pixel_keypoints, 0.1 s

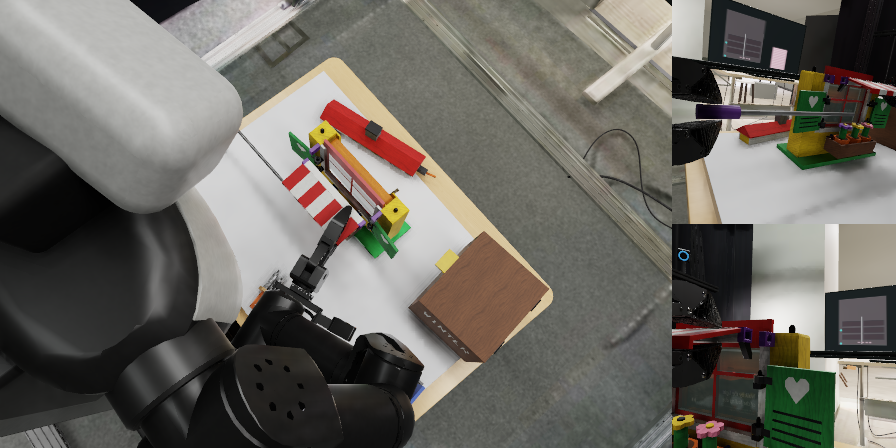R 22 -22 984, 51 -84 16, 4 22 98, 15. L -269 -259 1099, 98 6 20, -21 42 89, 15. Camera 1142, 0 -25 -97

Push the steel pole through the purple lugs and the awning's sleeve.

R479562500511482508511485493 L324291491383305484383296496
